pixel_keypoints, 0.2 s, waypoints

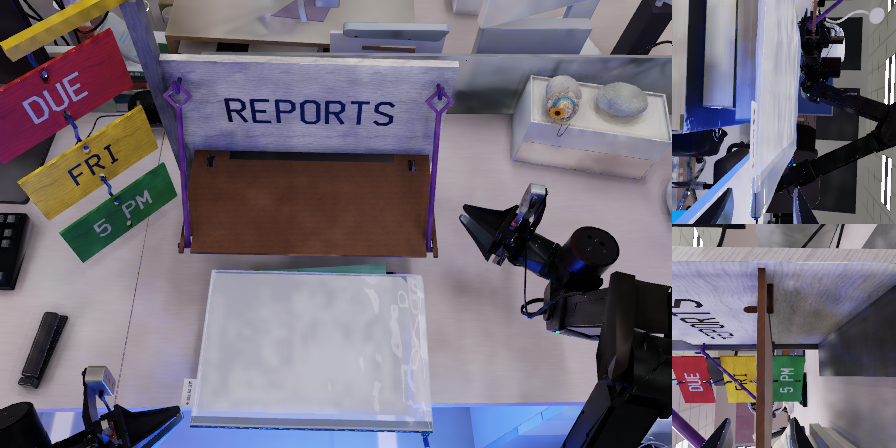R 209 -13 901, -82 -50 29, 1 49 87, 27. L -217 257 755, 89 -32 33, 13 -53 -84, 30. Camera 899, 3 -50 -87

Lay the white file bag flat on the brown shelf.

R704552495636485491629510495 L245848500336779497340794502
